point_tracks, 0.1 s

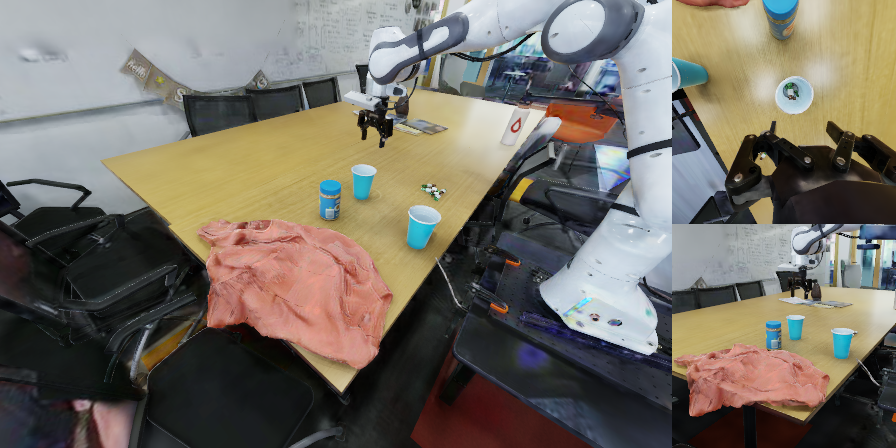R 135 -297 960, -3 79 61, -63 -49 60, 88. Camera 565, 4 -79 -61
0: (376.5, 109.7, 0.886)
1: (383.1, 148.6, 0.927)
2: (362.3, 139.6, 0.993)

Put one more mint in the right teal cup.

done
